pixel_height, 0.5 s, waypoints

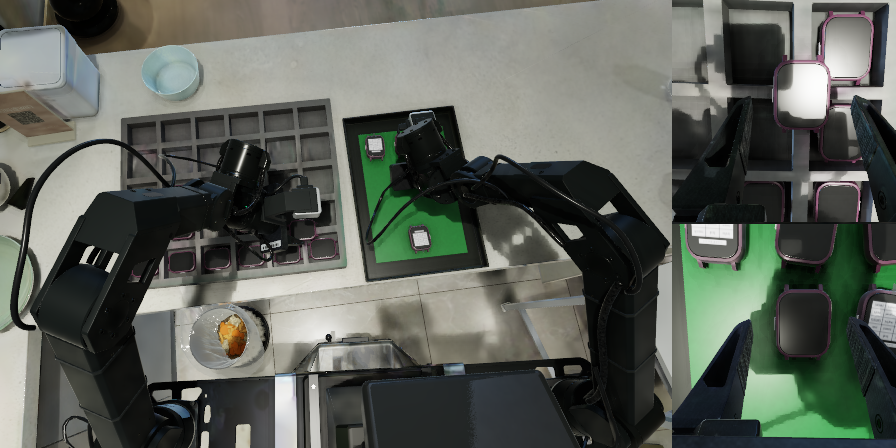R 152 745 307, -7 87 49, 99 0 14, 58. L -71 718 183, 50 86 6, 11 0 -99, 59. Camera 799, 0 97 25, 100 0 0

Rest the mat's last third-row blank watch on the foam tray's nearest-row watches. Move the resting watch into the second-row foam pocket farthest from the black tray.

R411174024500502500494 L302229056500500499502
